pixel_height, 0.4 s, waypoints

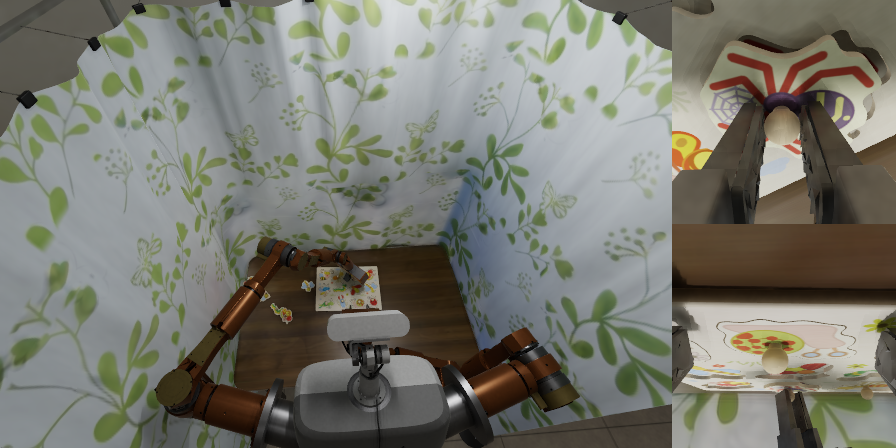R 75 1274 535, -2 71 71, -100 0 -3, 66. L 64 1271 698, 20 94 26, -75 -2 66, 11. Camera 1298, -2 78 62, 100 2 0

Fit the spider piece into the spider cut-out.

R359308022498501500499 L355274029499501501489
